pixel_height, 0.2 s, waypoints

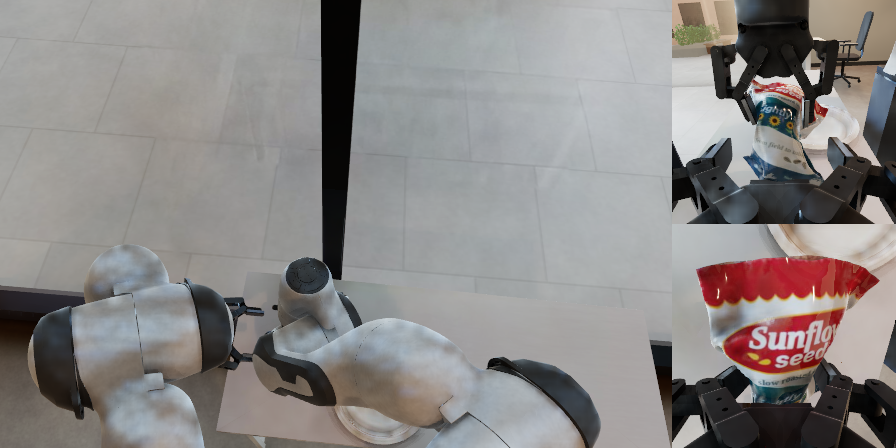R -61 1095 338, -9 100 0, -4 0 -100, 59. L -140 1083 338, 97 24 0, -1 5 -100, 85. Camera 1240, 2 87 49, 100 -2 0

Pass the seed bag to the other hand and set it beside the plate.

R297336144500500500460 L268335144500502487500
